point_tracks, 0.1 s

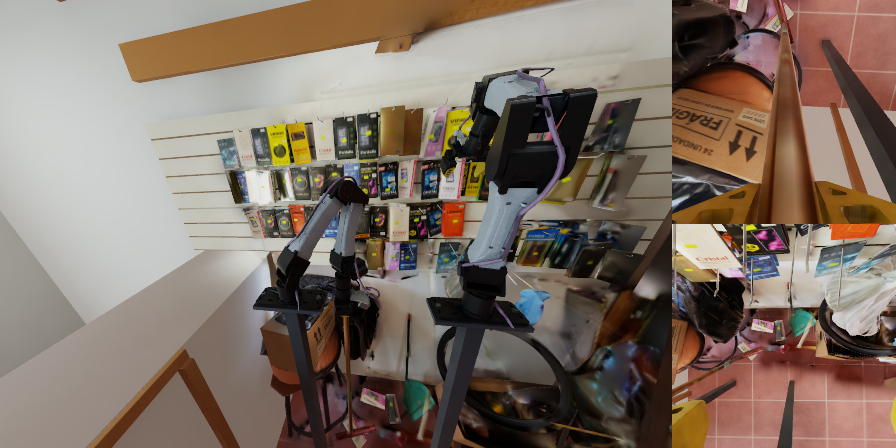R 414 -165 617, 12 62 77, 99 0 -15, 82. L 36 349 758, 6 90 43, -9 43 -90, 22. Camera 672, -7 -93 -36
0: (479.3, 138.1, 0.524)
1: (445.5, 174.4, 0.625)
2: (479.4, 173.0, 0.609)
10: (343.5, 288.1, 0.706)
11: (344.7, 315.0, 0.739)
12: (345.2, 306.2, 0.777)

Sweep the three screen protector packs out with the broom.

0: (479.2, 138.1, 0.524)
1: (445.3, 174.5, 0.625)
2: (479.6, 173.1, 0.609)
10: (343.1, 284.4, 0.710)
11: (345.5, 306.2, 0.765)
12: (346.6, 302.0, 0.781)
